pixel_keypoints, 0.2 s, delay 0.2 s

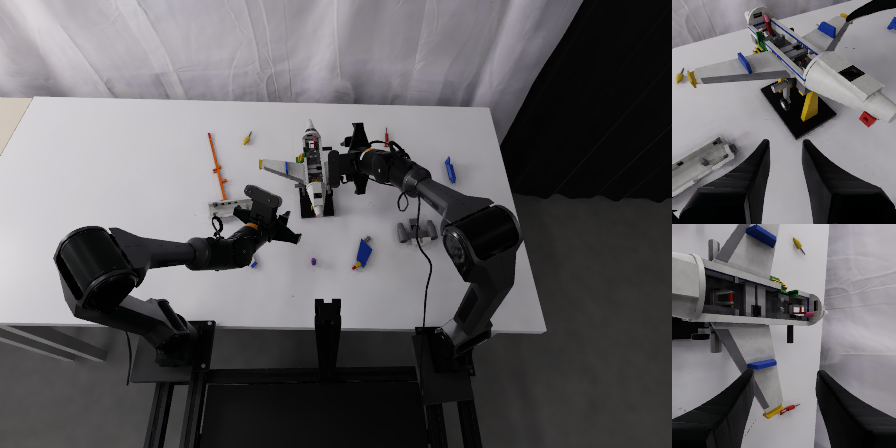R 25 -167 949, -39 -25 89, -4 -96 -28, 53. L -134 -26 925, 31 -38 87, 90 41 -14, 27. Camera 918, 2 -49 -87

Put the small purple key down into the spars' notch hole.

R532407500511419499510379501 L421523512462518502447496511
